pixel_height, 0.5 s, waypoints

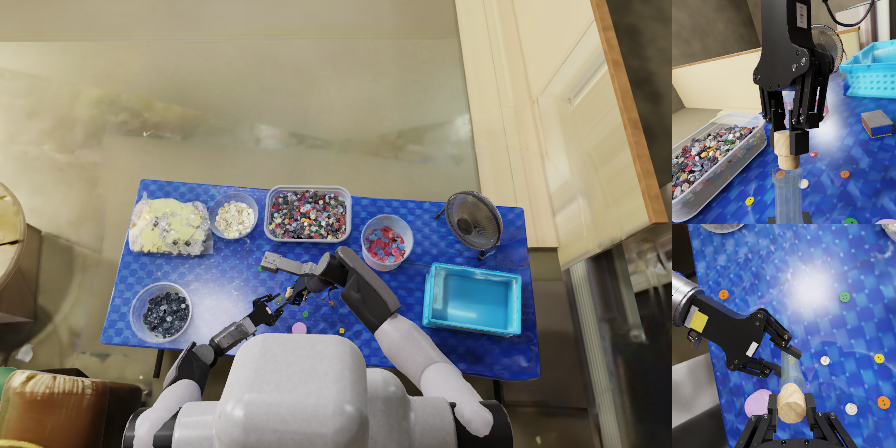R -108 1260 256, -44 89 -5, 30 20 93, 25. L -151 1335 251, 72 29 63, 58 25 -78, 25. Camera 1419, 1 94 34, 100 -1 0

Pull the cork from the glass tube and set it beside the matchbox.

R296292171500500501475 L280301084500500500475
